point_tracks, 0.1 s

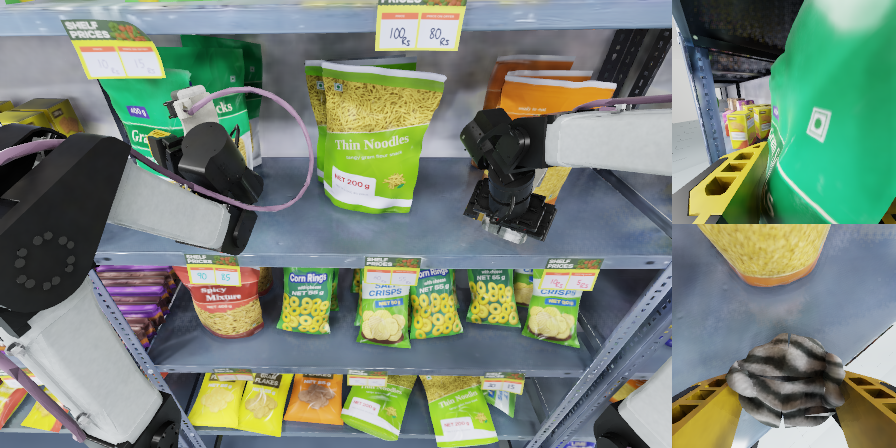R 309 -2 624, 39 38 84, 79 33 -51, 76. L -264 -148 558, -75 -55 38, 65 -48 59, 39. Camera 427, -1 -79 -62
0: (509.3, 192.9, 0.523)
1: (480.2, 214.5, 0.649)
2: (535.8, 232.2, 0.600)
10: (218.1, 168.7, 0.513)
11: (188.7, 126.5, 0.575)
12: (154.7, 138.5, 0.541)

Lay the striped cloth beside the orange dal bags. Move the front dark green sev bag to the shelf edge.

0: (537.6, 193.5, 0.516)
1: (499.2, 213.8, 0.641)
2: (552.7, 228.7, 0.603)
10: (210.3, 173.1, 0.492)
11: (180.1, 128.1, 0.553)
12: (147.8, 140.3, 0.523)
